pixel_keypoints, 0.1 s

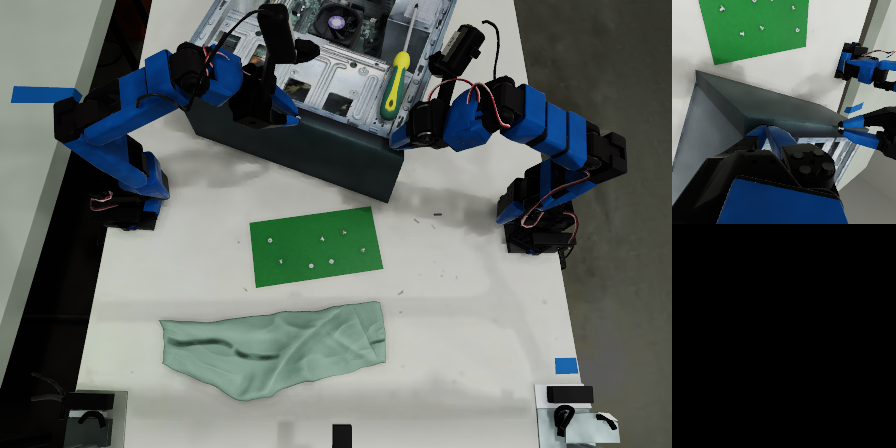R 69 -109 569, -67 15 73, -75 -12 -66, 0. L -58 -157 579, 62 10 77, 3 99 -16, 5. Camera 678, 4 -34 -94

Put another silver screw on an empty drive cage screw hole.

R631335518556383515547377515 L383242498457302501456281500
